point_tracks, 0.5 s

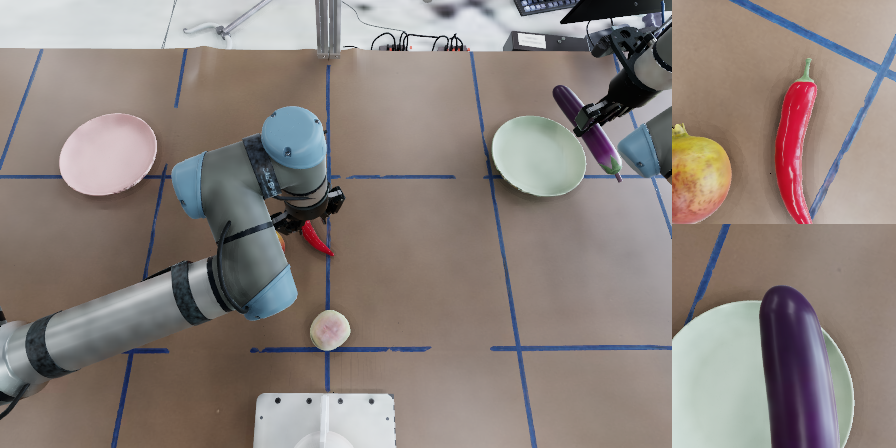R 539 -207 788, -1 33 94, 94 -31 12, 38. L -51 1 736, 0 36 93, 90 -41 16, 46. Camera 799, 1 -35 -94
0: (630.4, 90.0, 0.675)
1: (575.8, 131.6, 0.785)
2: (598.9, 124.0, 0.792)
10: (306.5, 199.5, 0.624)
11: (325.6, 217.9, 0.741)
12: (295.7, 231.3, 0.730)

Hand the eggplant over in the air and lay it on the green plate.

0: (590.1, 112.0, 0.767)
1: (553.3, 144.3, 0.879)
2: (560.5, 141.9, 0.882)
10: (300.7, 205.1, 0.720)
11: (318.3, 220.5, 0.837)
12: (291.5, 232.5, 0.827)
